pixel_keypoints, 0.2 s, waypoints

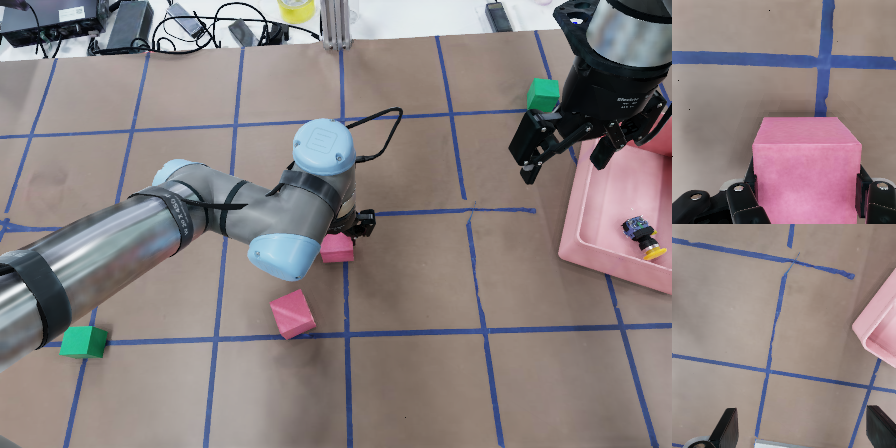R 274 -64 526, 7 55 83, 98 -21 5, 87. L 0 31 807, 5 41 91, 100 -9 -2, 58. Camera 794, -5 -41 -91

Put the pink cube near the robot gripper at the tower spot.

R767304500680436500766408500 L496485505529523504472530504
